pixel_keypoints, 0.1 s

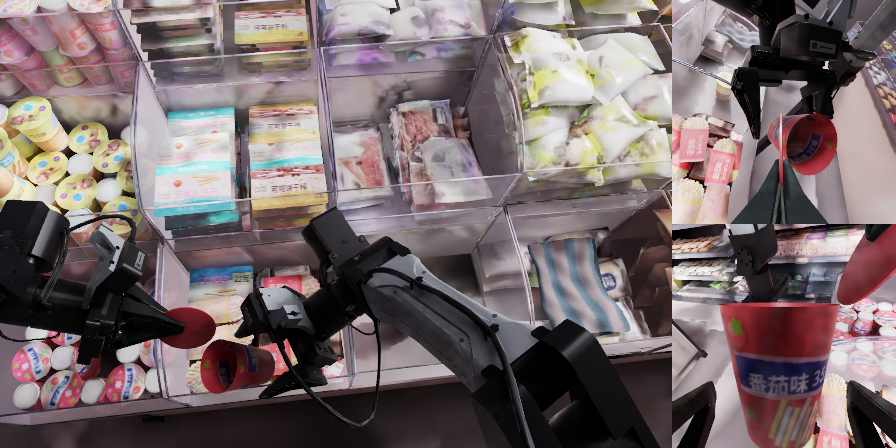R -101 176 607, -80 58 12, -45 -72 52, 86. L -194 120 562, 90 25 35, 16 56 -82, 1. Camera 945, 1 -44 -90

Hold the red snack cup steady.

R494635494434773490406659500 L227621500337658503339642497
